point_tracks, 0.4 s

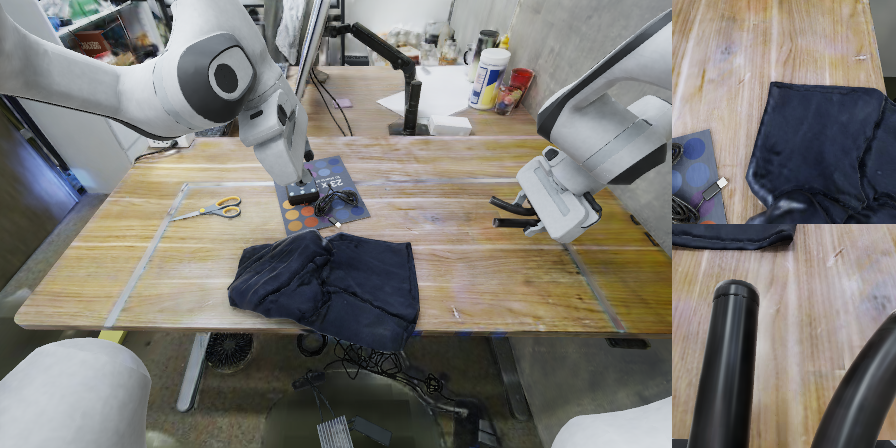R 414 -13 696, -43 61 67, 2 -73 68, 62. L -53 -109 575, 42 62 67, 0 73 -68, 48. Camera 616, -2 -69 -73
0: (573.7, 179.8, 0.616)
1: (530.7, 231.8, 0.668)
2: (516.3, 205.2, 0.724)
10: (270.5, 107.8, 0.495)
11: (305.9, 176.3, 0.552)
12: (308.2, 153.7, 0.598)

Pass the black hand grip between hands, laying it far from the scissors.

0: (558.0, 205.8, 0.683)
1: (518.1, 245.3, 0.749)
2: (511.5, 232.6, 0.777)
10: (269.0, 110.9, 0.495)
11: (303.7, 179.8, 0.551)
12: (306.4, 156.6, 0.599)
